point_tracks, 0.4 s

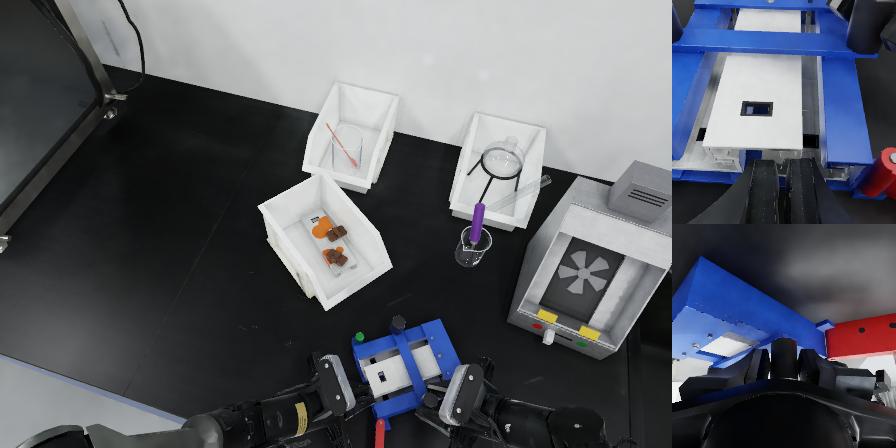R 145 273 685, -64 10 76, -46 75 -48, 22. L 44 278 727, 79 3 61, 35 79 -50, 2. Camera 790, 1 -54 -84
0: (503.2, 421.1, 0.593)
1: (435.7, 389.8, 0.695)
2: (426.0, 415.6, 0.675)
10: (301.5, 411.6, 0.654)
11: (365.9, 401.8, 0.722)
12: (360.7, 388.4, 0.733)

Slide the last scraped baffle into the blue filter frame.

0: (498.6, 423.2, 0.592)
1: (428.2, 399.9, 0.687)
2: (423.9, 412.5, 0.677)
10: (289.4, 416.2, 0.639)
11: (357.5, 405.3, 0.705)
12: (352.5, 391.7, 0.716)
